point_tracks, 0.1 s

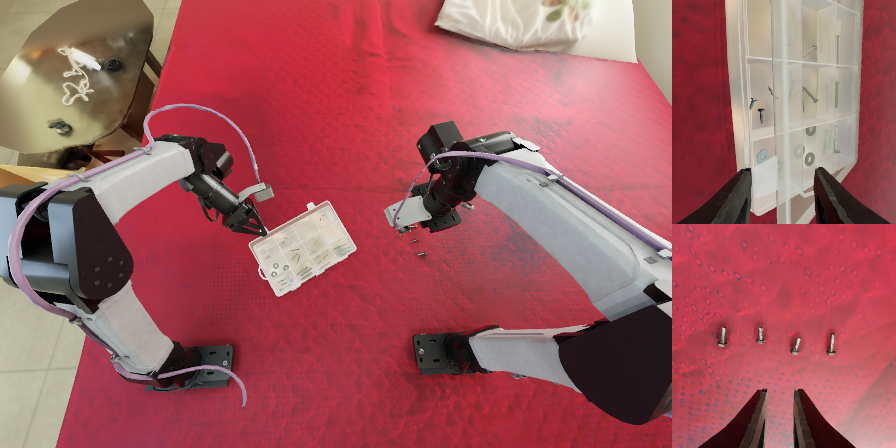R 202 -10 546, 1 34 94, -31 -89 32, 14. L -191 12 586, 58 60 55, 38 39 -84, 33. Camera 633, 0 -34 -94
0: (443.2, 197.2, 0.433)
1: (424.5, 226.1, 0.540)
2: (418.3, 213.4, 0.551)
10: (220.6, 197.5, 0.521)
11: (262.1, 233.3, 0.564)
12: (259.9, 224.7, 0.609)

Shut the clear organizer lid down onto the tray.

0: (443.2, 197.1, 0.433)
1: (424.4, 225.8, 0.540)
2: (418.4, 213.5, 0.551)
10: (225.8, 200.9, 0.549)
11: (263.9, 236.2, 0.587)
12: (262.3, 228.6, 0.632)
